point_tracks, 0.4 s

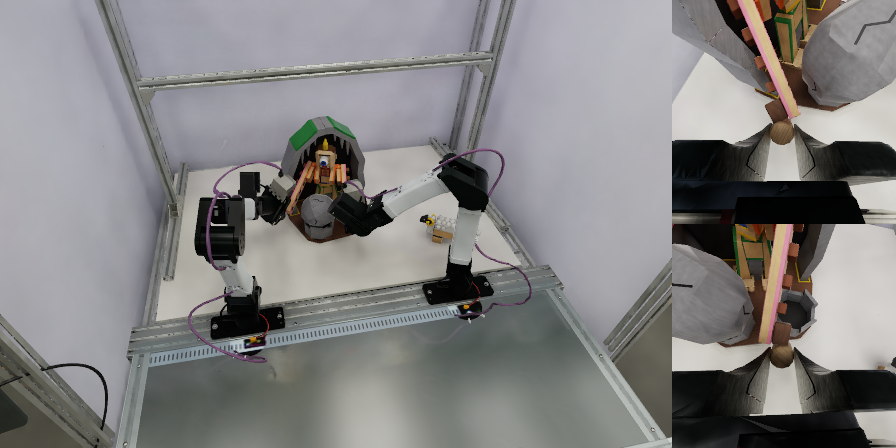R 58 -8 1330, -12 -25 96, 97 -25 5, 32. L -181 -39 1354, 48 -10 87, 71 63 -31, 32. Camera 999, 0 -73 -69
0: (361.0, 231.7, 1.215)
1: (346.4, 223.6, 1.329)
2: (362.3, 219.5, 1.332)
10: (256.2, 215.0, 1.249)
11: (285.4, 217.0, 1.345)
12: (274.7, 207.0, 1.362)

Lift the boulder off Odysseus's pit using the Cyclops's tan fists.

0: (352.0, 232.6, 1.210)
1: (345.3, 222.9, 1.326)
2: (351.5, 222.0, 1.326)
10: (264.2, 218.7, 1.239)
11: (288.1, 216.0, 1.343)
12: (283.4, 212.5, 1.349)
